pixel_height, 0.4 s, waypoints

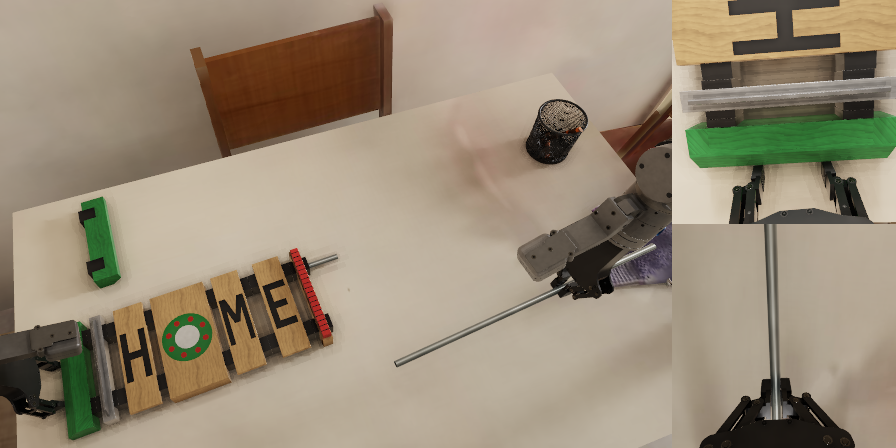R 320 674 313, -16 98 -7, -41 0 91, 9. L -425 794 206, 22 97 12, 36 3 -93, 55. Camera 811, 0 85 53, 100 0 0

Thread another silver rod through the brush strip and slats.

R540262145501503500491 L053386018500500500501
